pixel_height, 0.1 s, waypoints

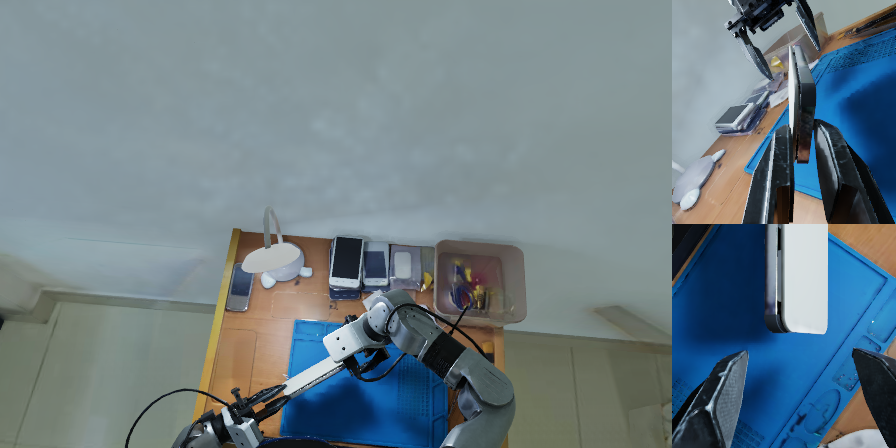R 7 958 200, -41 88 -24, -49 1 87, 62. L -114 966 134, 87 3 50, 40 55 -73, 11. Camera 1044, -2 90 44, 100 2 0

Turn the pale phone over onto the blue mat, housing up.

R352354081503500495491 L285392080460499475489
